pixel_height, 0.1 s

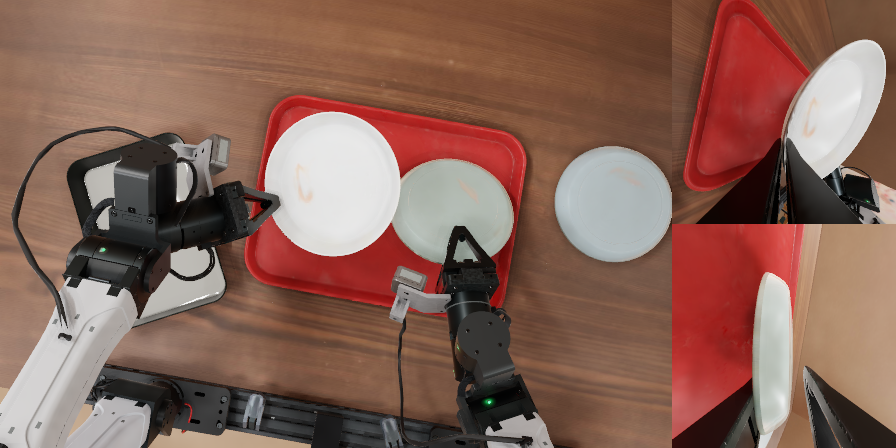R 171 754 21, -2 44 90, -2 -90 44, 37. L -89 712 69, 74 63 26, 62 -78 12, 5. Camera 842, 0 100 6, 100 0 0

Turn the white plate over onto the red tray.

R453251065486499502509 L293207127497492480495
